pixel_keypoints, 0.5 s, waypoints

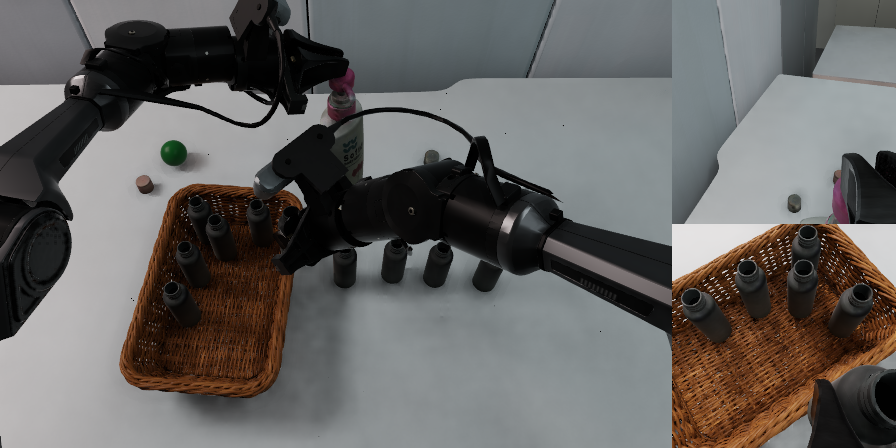R -47 6 616, -56 11 82, 63 -59 50, 30. L 0 -187 626, 91 -12 41, 34 79 -52, 9. Camera 696, -1 -55 -84

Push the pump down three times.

R417540582361559574383525560 L399260500503270502497250498
